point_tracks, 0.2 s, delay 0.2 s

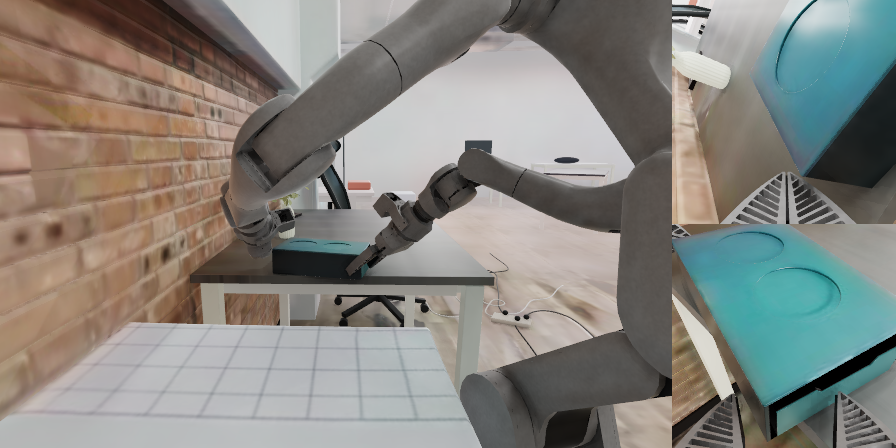R 67 111 1072, -53 57 63, 69 -14 71, 72. L -200 78 1131, -6 35 94, 42 86 -29, 0. Camera 336, 0 -98 -18
0: (389.5, 241.3, 0.996)
1: (349.8, 270.1, 1.039)
2: (372.6, 262.6, 1.104)
10: (258.8, 238.7, 1.018)
11: (265.2, 255.5, 1.128)
12: (262.5, 249.1, 1.134)

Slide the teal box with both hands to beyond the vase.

0: (388.7, 240.5, 0.997)
1: (349.2, 269.8, 1.038)
2: (372.0, 262.8, 1.104)
10: (263.7, 244.9, 1.024)
11: (270.1, 260.5, 1.134)
12: (267.6, 254.1, 1.140)
